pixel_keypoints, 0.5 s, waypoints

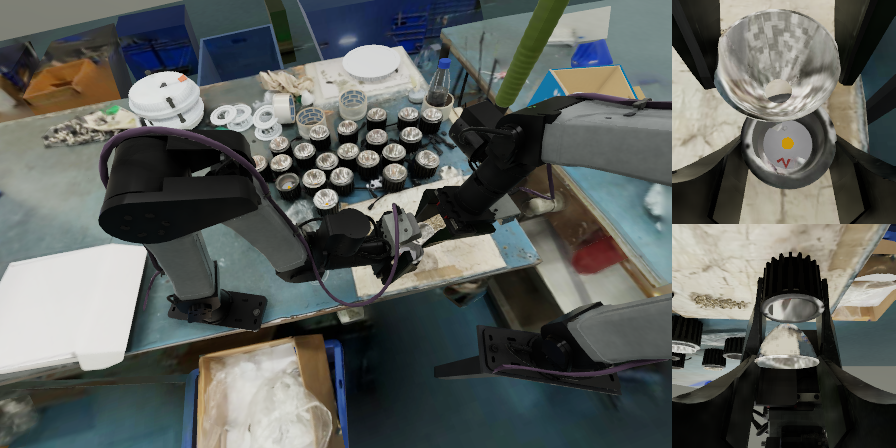R 169 15 515, -26 56 79, 24 83 -50, 47. L 152 64 577, 94 -5 34, 24 83 -51, 59. Camera 571, -8 -51 -86

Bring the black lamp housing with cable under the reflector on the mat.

R626451508580494502593534506 L520553500576566506565524495
